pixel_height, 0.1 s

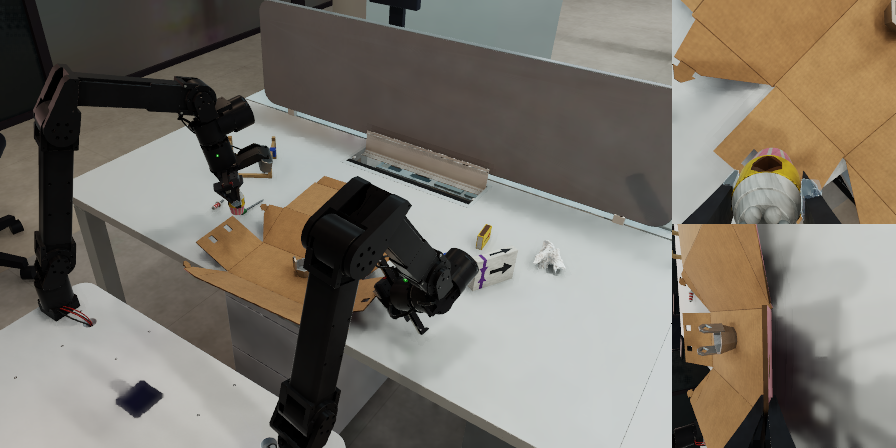R 80 777 881, -45 55 70, 50 81 -32, 3. L -213 704 1100, 23 97 4, 20 -1 -98, 36. Camera 833, 0 57 82, 100 0 0

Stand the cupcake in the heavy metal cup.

R379295055499506498497 L249201132501495500494
